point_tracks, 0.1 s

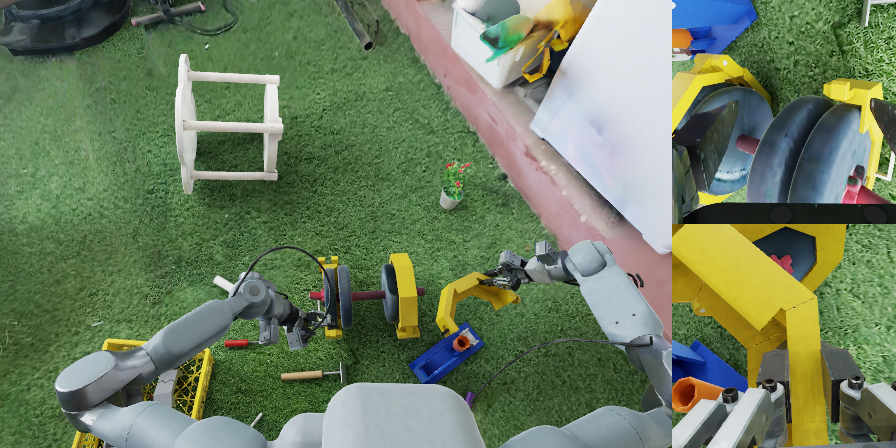R 411 160 1259, -64 25 72, 29 -80 53, 17. L -28 297 1231, 59 42 69, -80 34 49, 80. Camera 1472, -1 -43 -90
0: (519.9, 273.0, 1.172)
1: (479.3, 285.6, 1.250)
2: (480.9, 274.4, 1.269)
10: (297.8, 318.9, 1.149)
11: (312.0, 334.3, 1.256)
12: (340.4, 326.5, 1.207)

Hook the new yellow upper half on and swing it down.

0: (506.7, 274.6, 1.145)
1: (464.4, 285.6, 1.217)
2: (464.1, 278.7, 1.226)
10: (306.9, 318.1, 1.131)
11: (324.6, 334.8, 1.233)
12: (351.9, 330.5, 1.171)
